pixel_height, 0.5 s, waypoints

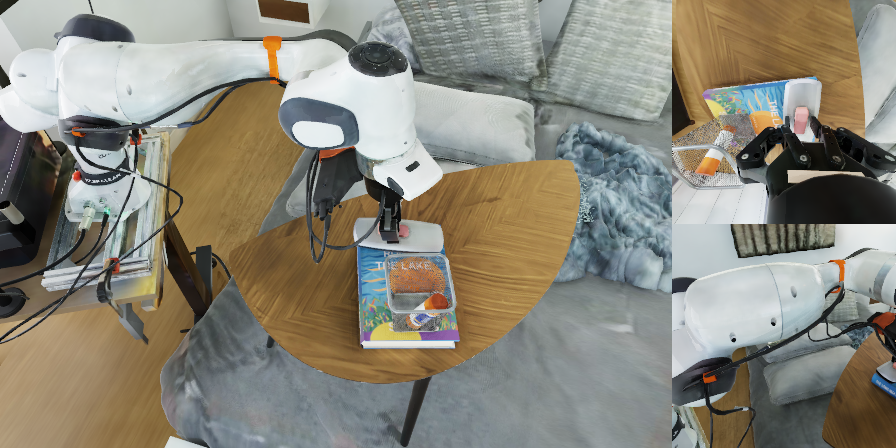R 103 664 457, 16 99 -4, 14 1 99, 37. Camera 748, 0 82 57, 100 0 0

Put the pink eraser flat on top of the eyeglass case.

R380190173501499496501
